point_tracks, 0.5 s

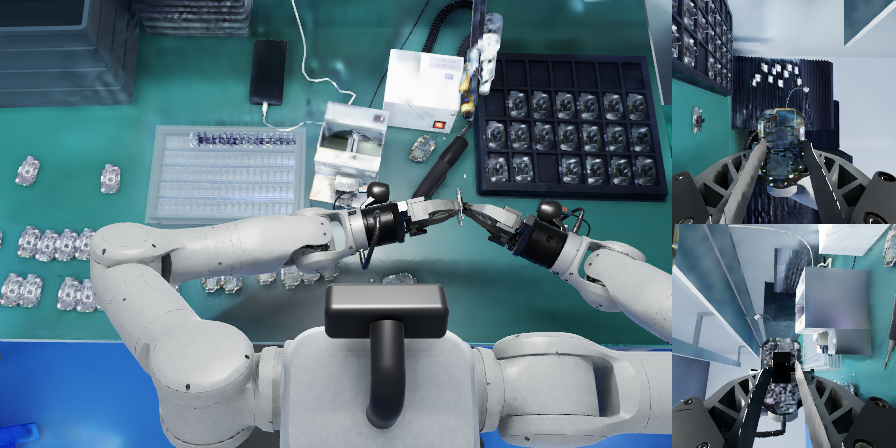R 234 -26 1063, -87 -44 21, 7 32 95, 25. L 207 -27 1063, 98 -21 0, -7 -31 -95, 36. Camera 1195, 0 -32 -95
0: (534.4, 239.3, 1.038)
1: (471.6, 204.4, 1.041)
2: (467.9, 213.1, 1.084)
10: (387.4, 223.0, 1.064)
11: (456.4, 203.0, 1.037)
12: (452.7, 213.8, 1.090)

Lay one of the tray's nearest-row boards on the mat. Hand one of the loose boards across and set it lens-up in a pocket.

0: (532.8, 239.1, 1.037)
1: (469.1, 206.4, 1.052)
2: (467.4, 210.2, 1.071)
10: (387.4, 222.8, 1.063)
11: (457.0, 200.7, 1.027)
12: (452.0, 215.4, 1.099)
